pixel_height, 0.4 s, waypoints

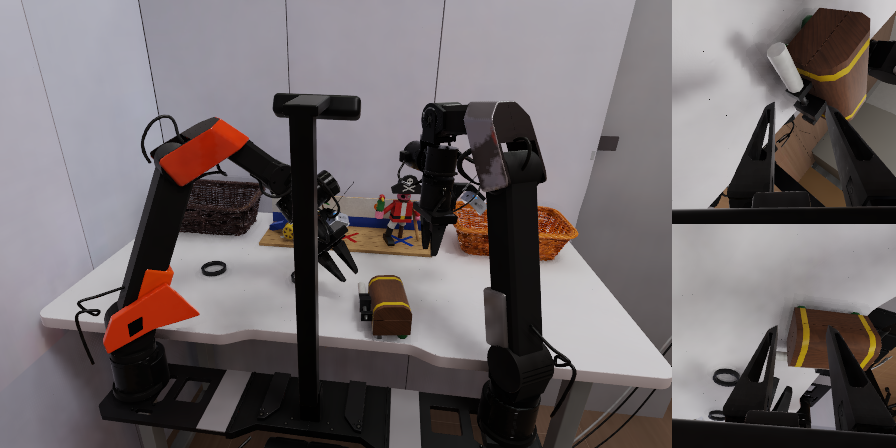R 191 388 759, -4 99 -10, 16 -9 -98, 35. L 26 443 749, 62 71 -33, 63 -70 -34, 36. Camera 520, 0 41 91, 100 -1 0

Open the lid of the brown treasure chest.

R362285083513520463499 L351273060455484511501
